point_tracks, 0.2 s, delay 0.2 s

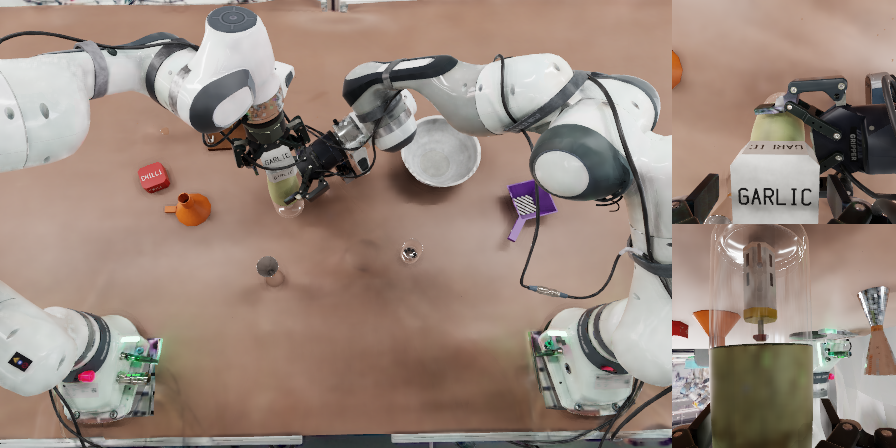R -134 -82 1005, -83 55 5, 52 80 -29, 80. L -120 -124 925, 6 45 89, 92 -37 13, 85. Camera 1055, -1 -33 -94
0: (320.8, 157.7, 0.999)
1: (266.1, 170.6, 1.020)
2: (287.5, 205.2, 0.991)
10: (266.8, 127.2, 0.819)
11: (301.8, 155.7, 0.932)
12: (254.2, 173.4, 0.919)

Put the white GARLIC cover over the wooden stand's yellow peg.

0: (320.8, 157.7, 0.999)
1: (266.6, 171.3, 1.019)
2: (287.1, 204.4, 0.991)
10: (266.6, 127.0, 0.819)
11: (300.6, 156.0, 0.932)
12: (255.0, 172.9, 0.919)
